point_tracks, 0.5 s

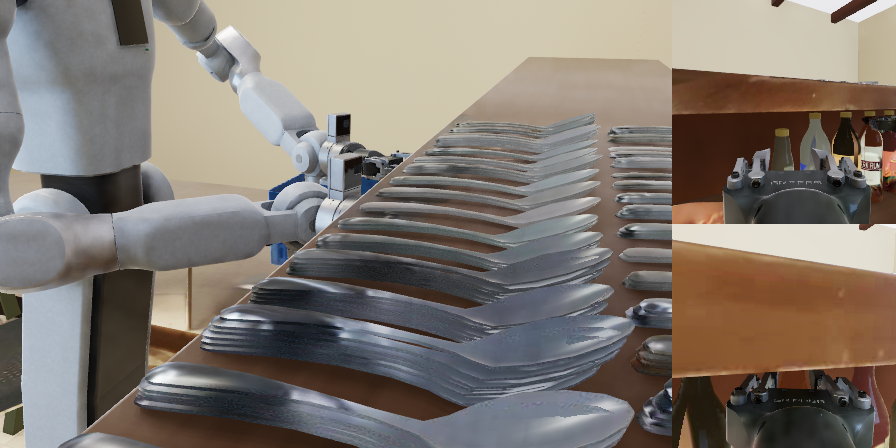R 186 26 733, 77 13 -63, -64 24 -73, 36. L 153 -91 1144, 65 16 -74, -76 20 -62, 51. Camera 494, 0 -95 -31
0: (413.9, 233.1, 0.808)
1: (517.6, 241.5, 0.753)
2: (494.4, 255.1, 0.712)
10: (376.9, 164.0, 1.234)
11: (411.3, 174.0, 1.122)
12: (439.7, 167.7, 1.166)

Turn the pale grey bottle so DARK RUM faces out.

0: (405.0, 236.0, 0.787)
1: (509.7, 243.0, 0.740)
2: (505.1, 248.5, 0.723)
10: (377.0, 164.0, 1.234)
11: (411.3, 174.0, 1.122)
12: (439.8, 167.6, 1.167)
